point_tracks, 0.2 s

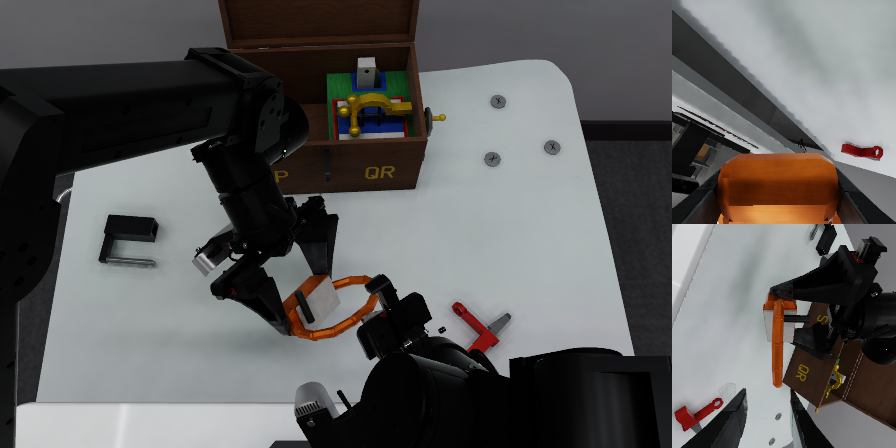R 37 98 518, -40 -18 90, -39 -85 -35, 30. L -34 83 607, 37 86 35, 54 -51 67, 72. Camera 691, 0 -43 -90
0: (454.6, 392.4, 0.410)
1: (387.0, 354.2, 0.527)
2: (366.9, 310.7, 0.509)
10: (256.5, 203.3, 0.565)
11: (328.0, 277.6, 0.638)
12: (277.8, 330.0, 0.576)

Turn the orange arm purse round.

0: (435.4, 384.0, 0.419)
1: (375.0, 347.2, 0.536)
2: (355.9, 303.3, 0.519)
10: (256.5, 204.6, 0.565)
11: (325.9, 282.8, 0.632)
12: (281.7, 328.7, 0.576)
